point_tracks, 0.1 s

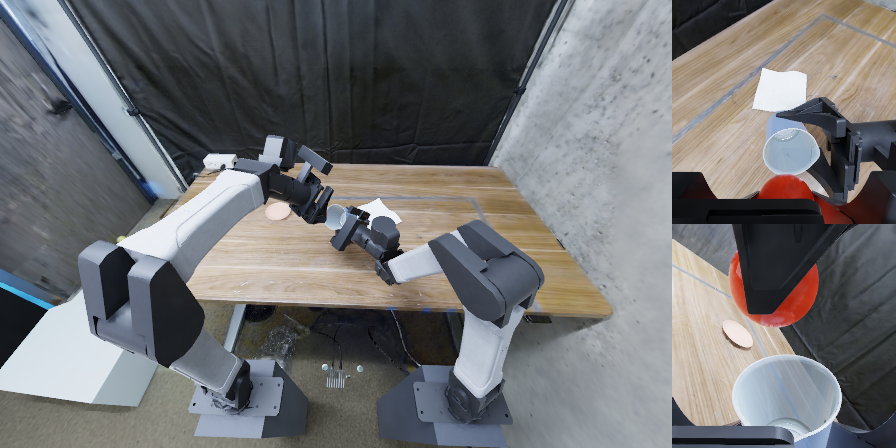R 24 -16 724, -68 -51 53, 49 -85 -20, 66. L -53 -26 624, 57 12 81, 63 57 -52, 50. Camera 636, 0 -68 -73
0: (371.8, 239.5, 0.660)
1: (336.8, 230.4, 0.732)
2: (350.1, 207.4, 0.715)
10: (283.8, 207.0, 0.526)
11: (324.3, 221.9, 0.605)
12: (309.6, 207.9, 0.642)

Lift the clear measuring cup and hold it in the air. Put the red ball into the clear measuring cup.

0: (368.6, 238.1, 0.661)
1: (335.1, 228.9, 0.735)
2: (345.4, 208.4, 0.718)
10: (283.3, 206.6, 0.527)
11: (322.6, 220.6, 0.609)
12: (310.1, 208.7, 0.640)
